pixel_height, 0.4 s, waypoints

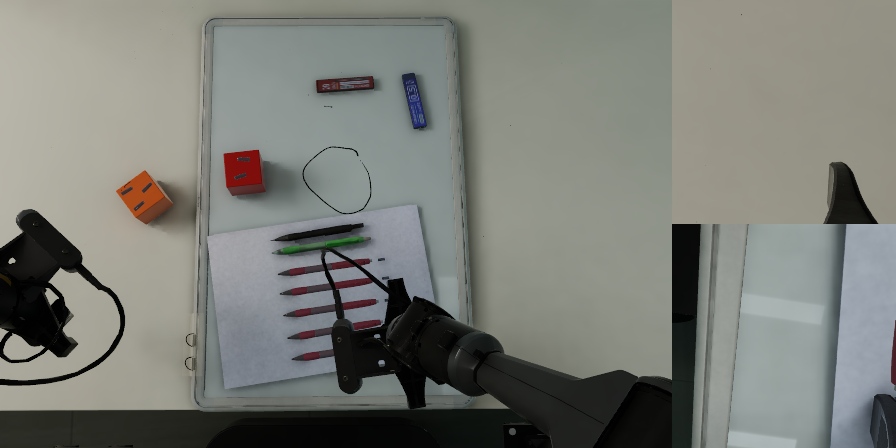R 95 832 0, 1 100 0, -15 0 99, 2. L -343 741 44, 1 100 -1, 75 -1 -66, 40. Camera 865, 1 98 20, 100 -1 0

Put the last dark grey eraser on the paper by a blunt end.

R399342046500500500514 L074287126500500500476
